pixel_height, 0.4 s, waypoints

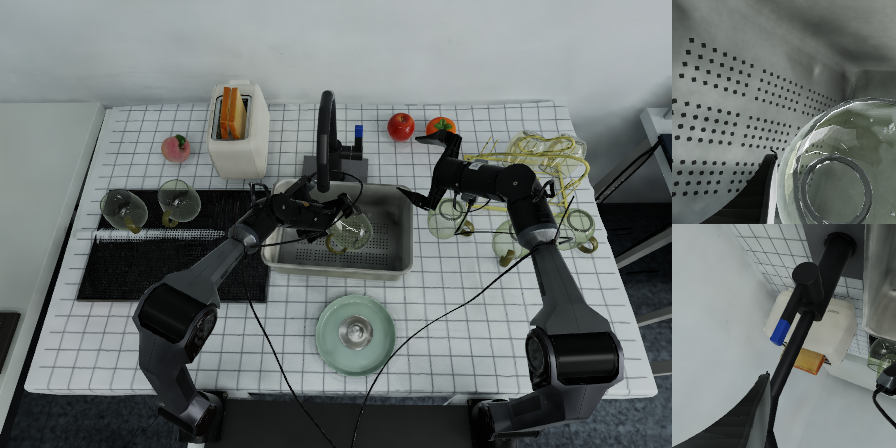R 138 669 439, -64 53 55, -35 44 -83, 99. L -7 820 394, 59 76 26, 72 -65 24, 87. Camera 937, -2 91 42, 100 2 0

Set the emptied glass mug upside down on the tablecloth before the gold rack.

R421196270496499481501 L356222143471494469459
